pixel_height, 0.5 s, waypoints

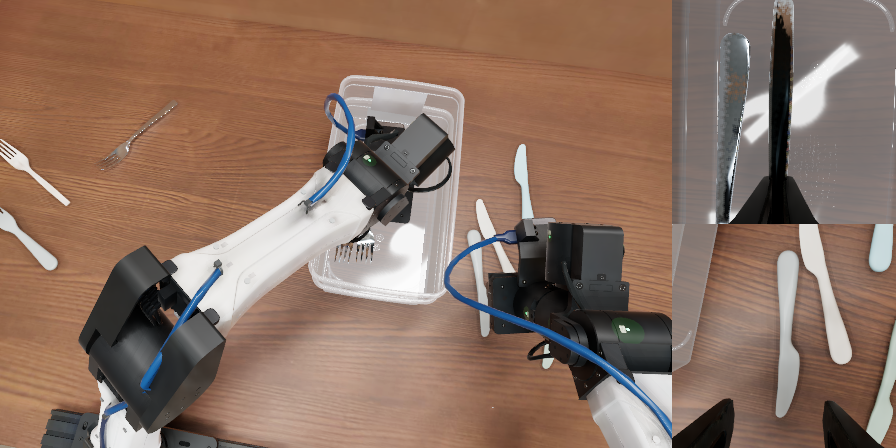R 231 626 111, -2 93 36, 100 0 5, 45. L 56 663 261, 6 93 37, 99 -1 -13, 7. Camera 754, 0 95 31, 100 0 0

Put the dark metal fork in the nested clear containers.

R508290128500500500501 L370202081499502502493
